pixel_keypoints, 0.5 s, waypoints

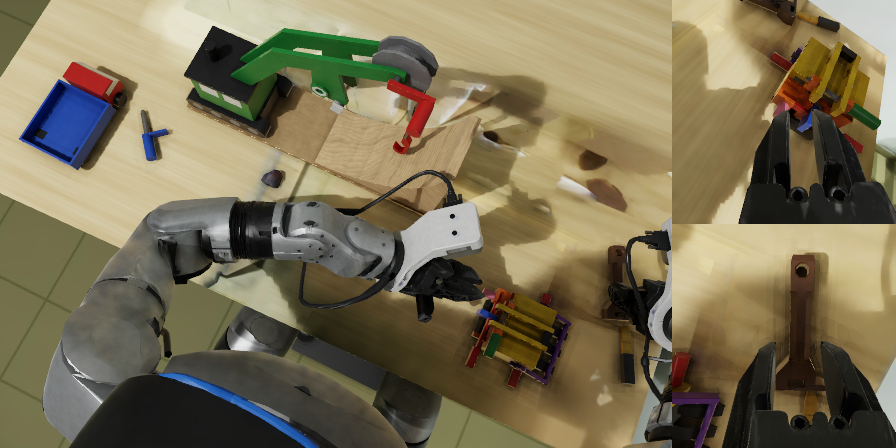R 373 86 673, 2 -16 99, 100 9 -1, 30. L 166 75 628, 87 30 40, 1 80 -60, 14. Camera 712, 0 -21 -98

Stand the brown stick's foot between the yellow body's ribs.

R838643533763593528804599527 L555554500640616498636574502
